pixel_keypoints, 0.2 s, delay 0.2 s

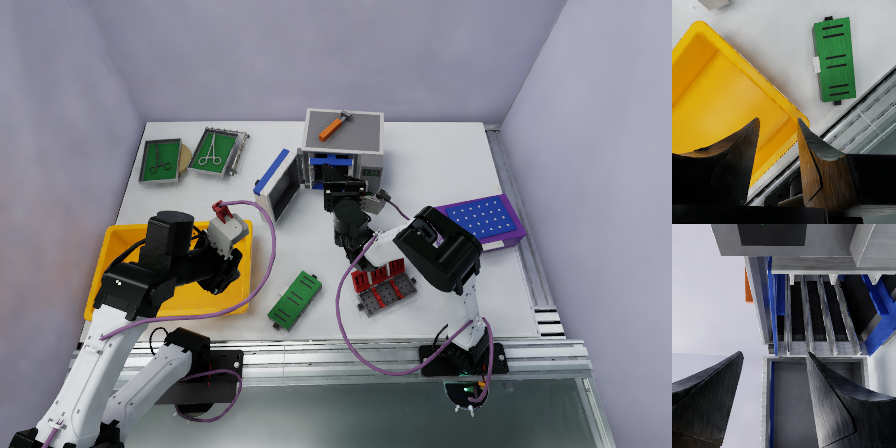R -18 -125 993, -4 -86 50, 0 50 86, 58. L -218 91 812, 47 -10 88, 72 62 -32, 35. Camera 956, 1 -49 -87

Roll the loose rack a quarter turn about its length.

R495484504492409501492439507 L349584500405580499387551502
